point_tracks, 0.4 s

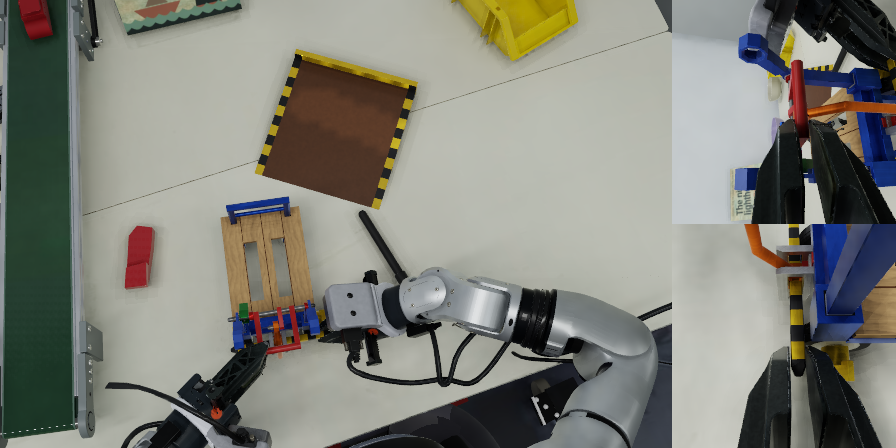R -13 133 910, -77 35 53, -18 -92 34, 8. L -83 139 806, 63 -66 40, 2 54 84, 7. Camera 947, 0 -34 -94
0: (406.1, 304.6, 0.846)
1: (327.5, 344.2, 0.905)
2: (323.5, 322.0, 0.915)
10: (180.2, 438.1, 0.758)
11: (261.0, 356.9, 0.817)
12: (258.4, 347.2, 0.795)

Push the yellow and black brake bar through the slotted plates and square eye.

0: (405.4, 304.9, 0.845)
1: (325.9, 341.6, 0.905)
2: (323.0, 325.7, 0.912)
10: (178.3, 437.3, 0.758)
11: (258.2, 354.3, 0.815)
12: (256.2, 347.1, 0.798)
